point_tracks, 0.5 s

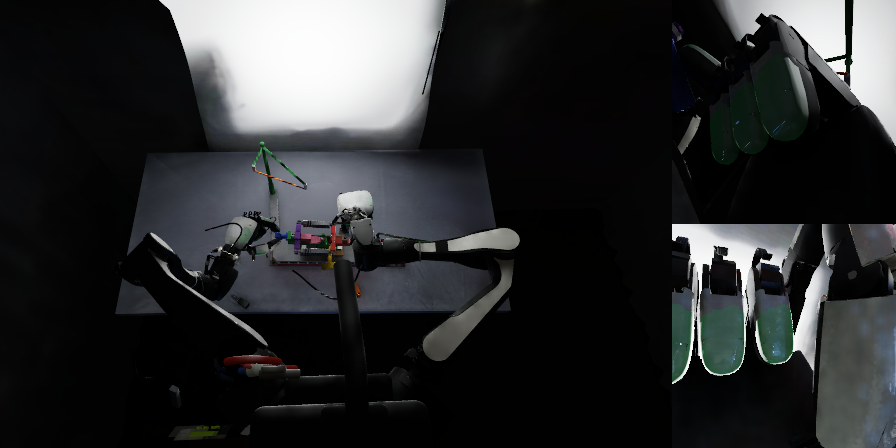R 21 10 1142, -56 33 76, -8 89 -44, 0, tips 31 78 64, 35 55 70, 15 70 -3, 30 67 -19, 44 66 -31. L -171 35 1187, 79 3 61, 1 -100 5, 13, tips 8 -93 84, 7 -53 87, 16 -80 19, 36 -79 13, 54 -79 7. Camera 1203, 2 -46 -89
0: (370.1, 212.9, 1.051)
1: (343.7, 224.5, 1.147)
2: (343.2, 230.8, 1.138)
3: (0.031, 0.078, 0.064)
4: (0.035, 0.055, 0.070)
5: (0.015, 0.070, -0.003)
6: (0.030, 0.067, -0.019)
7: (0.044, 0.066, -0.031)
10: (239.4, 235.3, 1.114)
11: (277.8, 230.3, 1.188)
12: (277.7, 241.6, 1.186)
13: (0.008, -0.093, 0.084)
14: (0.007, -0.053, 0.087)
15: (0.016, -0.080, 0.019)
16: (0.036, -0.079, 0.013)
17: (0.054, -0.079, 0.007)

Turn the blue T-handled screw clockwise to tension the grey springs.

0: (370.1, 212.9, 1.052)
1: (343.7, 224.5, 1.147)
2: (343.2, 230.8, 1.138)
4: (0.035, 0.054, 0.070)
10: (240.4, 236.2, 1.115)
11: (278.9, 227.8, 1.190)
12: (278.4, 246.8, 1.187)
13: (0.008, -0.098, 0.085)
14: (0.007, -0.050, 0.088)
